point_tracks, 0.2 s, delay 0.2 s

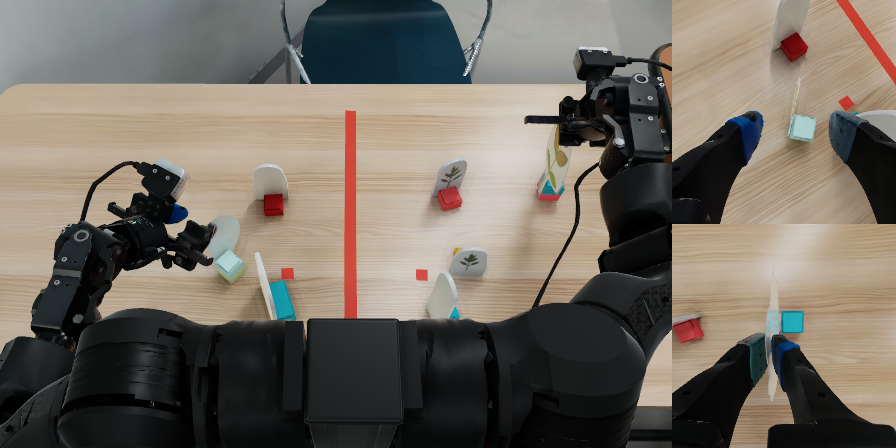R 341 -133 923, 2 4 100, 100 3 -2, 1. L -195 -3 883, 41 -19 89, 85 43 -30, 46. Camera 940, 0 -46 -89
0: (601.2, 116.0, 0.803)
1: (561.0, 133.2, 0.923)
2: (575.2, 133.6, 0.923)
10: (138.4, 240.4, 0.776)
11: (215.9, 232.2, 0.873)
12: (178.8, 211.9, 0.893)

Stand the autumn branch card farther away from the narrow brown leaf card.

0: (597.9, 119.0, 0.809)
1: (543.3, 135.8, 0.930)
2: (588.2, 136.4, 0.929)
10: (138.4, 240.1, 0.776)
11: (215.7, 231.6, 0.873)
12: (179.0, 211.6, 0.892)
